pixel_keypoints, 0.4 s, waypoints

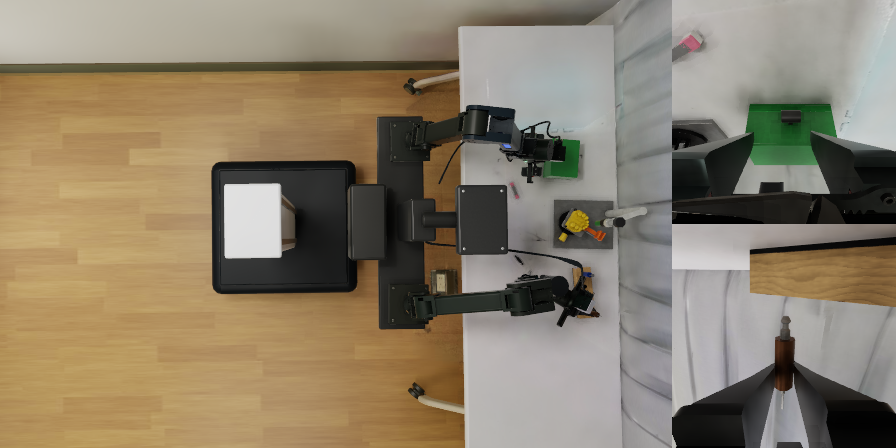R 788 273 1903, 87 48 12, 48 -88 8, 16. L 629 -206 1922, 56 7 83, 8 -100 2, 56. Camera 1983, 2 -2 -100

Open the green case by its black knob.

R721605505751636506754627505 L690390505702384505700415505
